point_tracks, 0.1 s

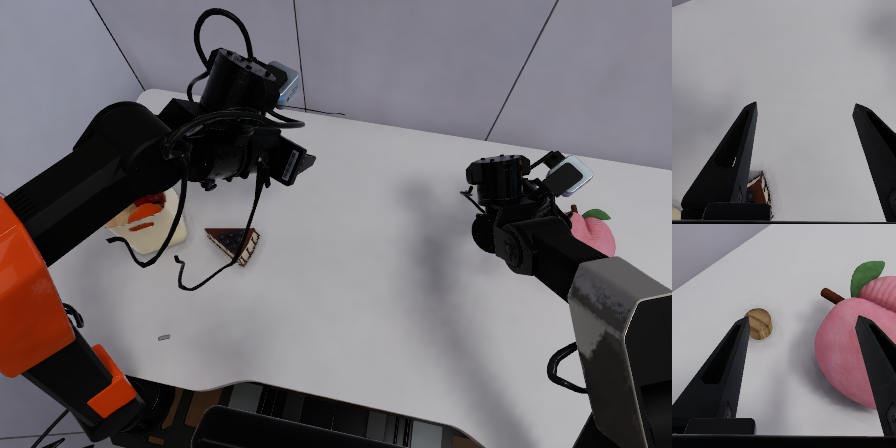R 357 -42 639, 75 -27 60, 55 76 -35, 63. L -62 -109 556, 39 -19 90, 83 50 -25, 62. Camera 668, 0 -45 -89
0: (517.6, 217.7, 0.567)
1: (533.2, 181.1, 0.654)
2: (570.6, 217.7, 0.625)
10: (242.8, 149.9, 0.447)
11: (316.4, 161.7, 0.545)
12: (270.7, 136.0, 0.566)

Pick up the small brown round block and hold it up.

0: (502.4, 206.1, 0.603)
1: (523.6, 175.6, 0.688)
2: (556.1, 209.6, 0.657)
10: (260.4, 150.4, 0.447)
11: (332.5, 159.8, 0.542)
12: (288.8, 134.1, 0.563)
